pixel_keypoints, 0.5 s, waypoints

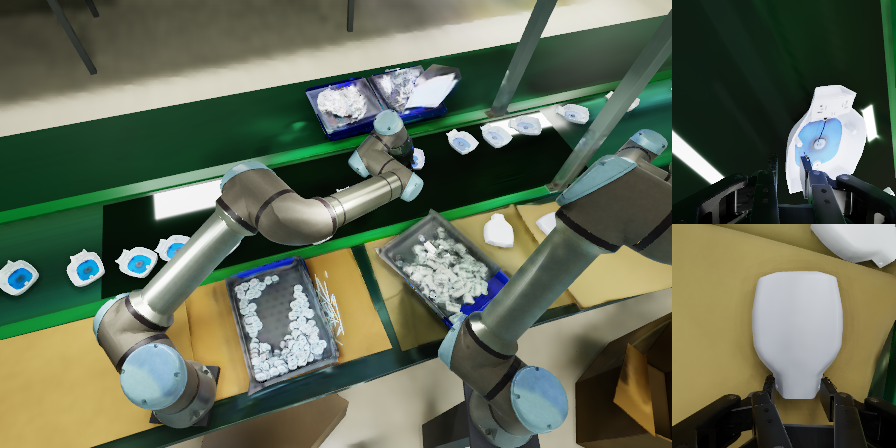R 733 -24 1232, -19 59 78, -51 -74 44, 45. L 262 -203 1376, 39 26 88, 16 -96 21, 24. Camera 1065, 1 -54 -84

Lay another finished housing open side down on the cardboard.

R759452500742504497723476503 L566391498575409497575417500
